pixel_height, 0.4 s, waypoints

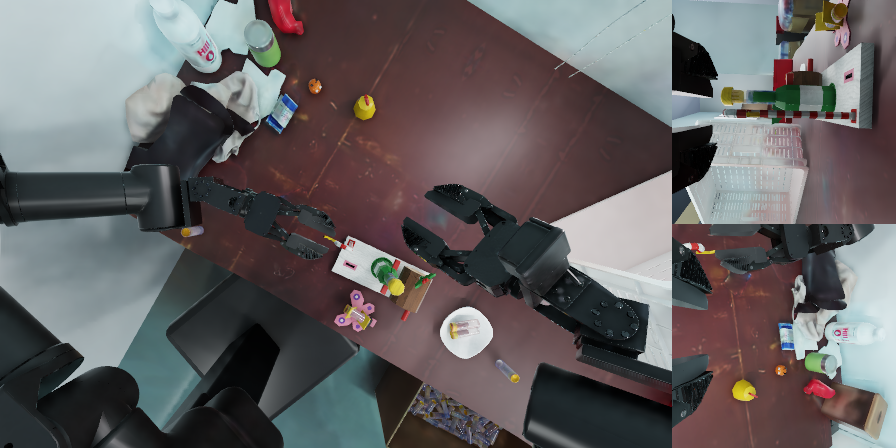R 130 456 -3, -54 70 46, 64 -1 77, 42. L -23 596 -66, 89 16 -42, 42 2 91, 25. Camera 778, 0 100 -5, 100 0 0

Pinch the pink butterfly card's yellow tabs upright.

R420210322500500500499 L319251195490479533501
